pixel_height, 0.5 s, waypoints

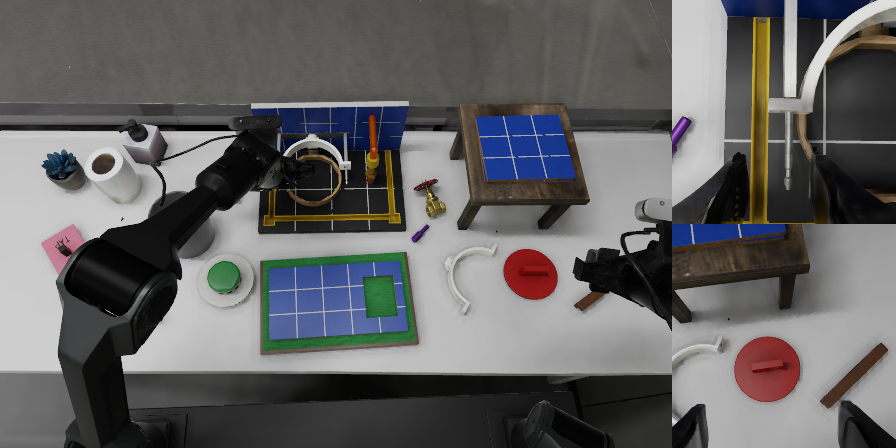R 359 568 208, 9 80 59, 99 0 -15, 57. L -117 757 445, -1 91 41, 100 0 3, 30. Camera 849, 0 91 42, 100 0 0

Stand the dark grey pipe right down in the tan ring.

R619261281500500500501 L230192127502501500499
